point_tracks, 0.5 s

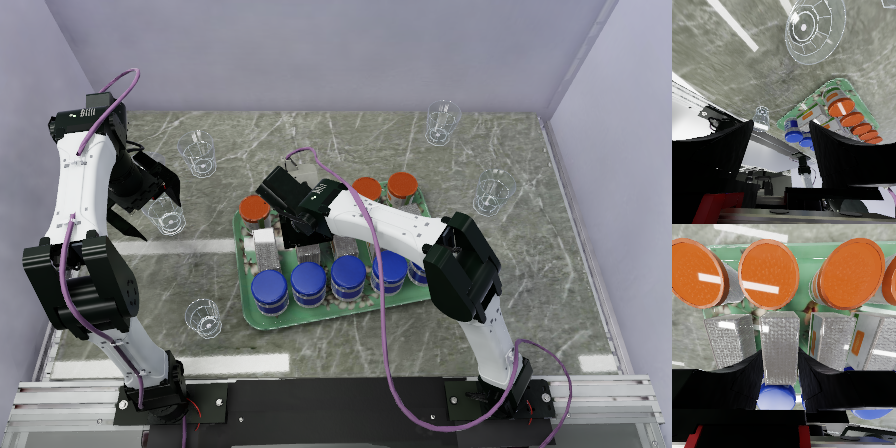R -64 27 1008, -13 1 99, 98 -17 13, 45. L -338 -13 909, -3 43 90, 59 -72 37, 86. Camera 962, 2 -51 -86
0: (309.7, 237.9, 0.889)
1: (289.9, 239.6, 1.004)
2: (320.8, 234.4, 1.013)
10: (134.9, 184.9, 0.800)
11: (176.9, 197.5, 0.928)
12: (135.8, 237.6, 0.889)

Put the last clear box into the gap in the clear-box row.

0: (309.9, 242.3, 0.906)
1: (301.9, 242.7, 1.024)
2: (311.1, 241.0, 1.026)
10: (135.0, 184.9, 0.800)
11: (177.0, 197.5, 0.928)
12: (135.8, 237.7, 0.889)
